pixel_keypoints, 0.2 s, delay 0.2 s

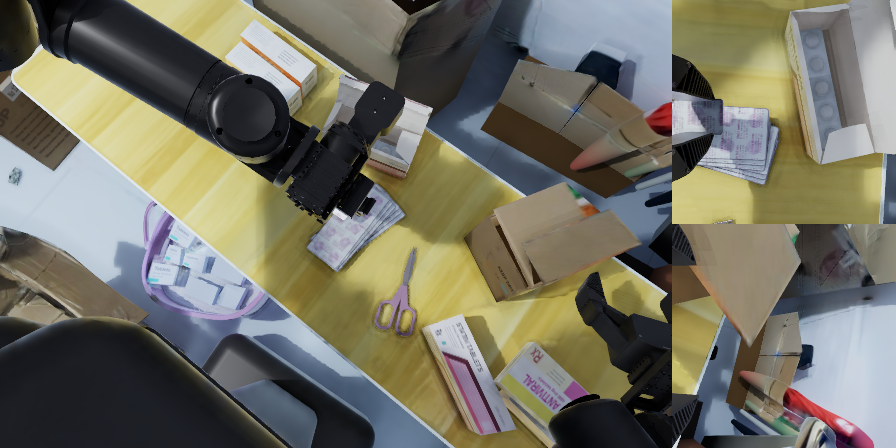R 402 79 624, 22 -58 78, 96 26 -8, 94. L 16 -41 704, 11 8 99, 82 56 -14, 26. Camera 756, 0 -28 -96

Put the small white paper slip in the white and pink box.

L515365515538374509517360506
